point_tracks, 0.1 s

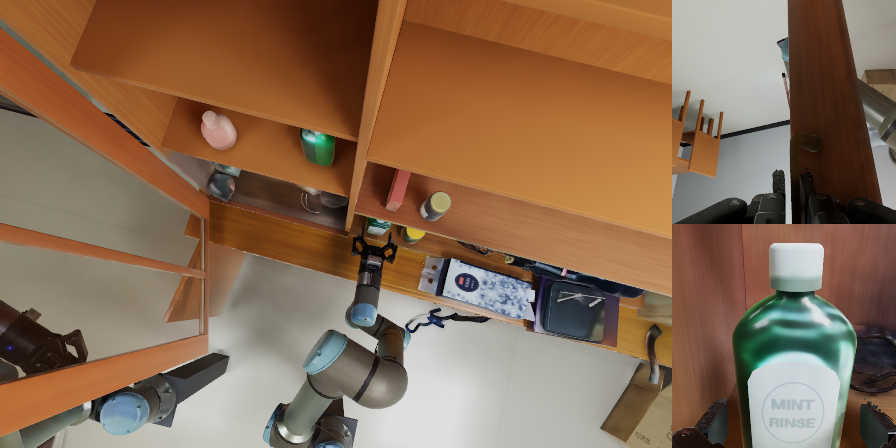R 139 23 1418, 19 -85 49, 98 20 -4, 87. L -482 302 813, 63 66 42, 67 -73 14, 12. Camera 1919, 0 -18 -98
0: (371.8, 262.5, 1.359)
1: (361.5, 227.7, 1.420)
2: (392.5, 233.9, 1.416)
10: (30.6, 346.3, 0.762)
11: (94.4, 372.9, 0.815)
12: (82.0, 385.7, 0.810)

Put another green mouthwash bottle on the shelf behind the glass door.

0: (373.3, 254.8, 1.370)
1: (362.8, 220.6, 1.430)
2: (393.8, 226.7, 1.427)
10: (30.6, 346.4, 0.762)
11: (94.3, 373.0, 0.815)
12: (82.1, 385.6, 0.810)
